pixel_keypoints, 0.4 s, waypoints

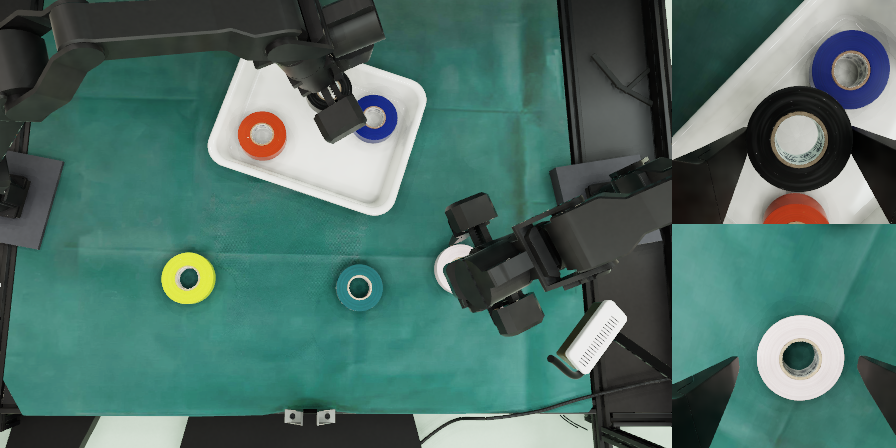R 194 68 750, -25 23 94, -39 -91 12, 86. L -13 -201 763, 21 2 98, 46 88 -12, 66. Camera 794, 4 -16 -99

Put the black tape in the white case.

R677546508647619507615517507 L471267519503336517480273515
